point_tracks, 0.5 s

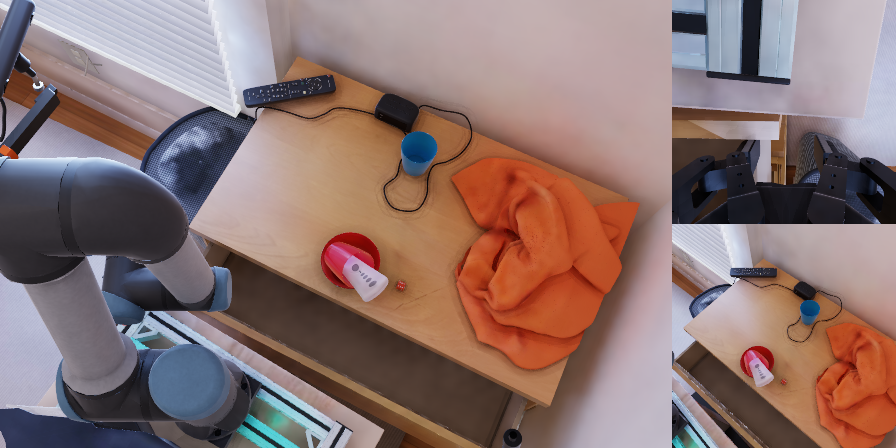R -367 114 1432, 0 38 92, -89 -41 17, 49. Camera 1323, 0 -38 -93
0: (149.2, 259.0, 1.321)
1: (177.4, 284.7, 1.427)
2: (149.9, 270.9, 1.438)

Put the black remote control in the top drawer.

0: (150.8, 236.4, 1.278)
1: (183.5, 269.4, 1.380)
2: (147.5, 245.5, 1.399)
